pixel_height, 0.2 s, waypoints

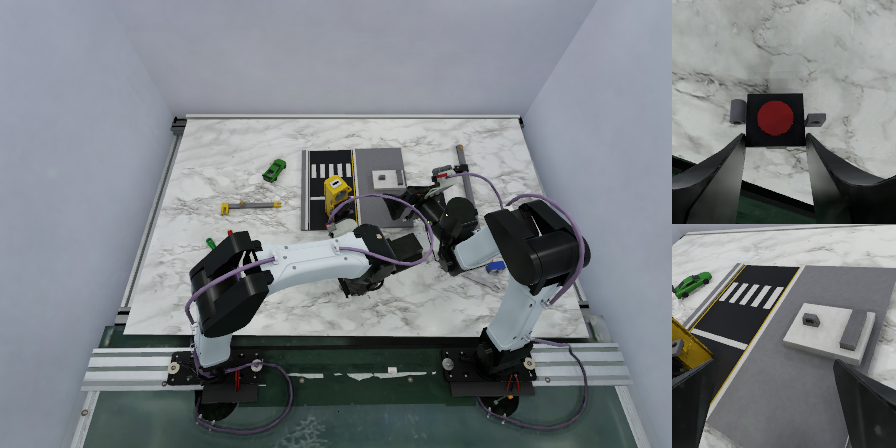R 166 749 519, -50 5 86, 84 28 47, 85. L 48 777 280, -18 92 35, 87 -1 48, 43. Camera 840, 0 87 49, 100 0 0

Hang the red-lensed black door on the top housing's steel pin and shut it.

R399192091500500500501 L354282084500500500457
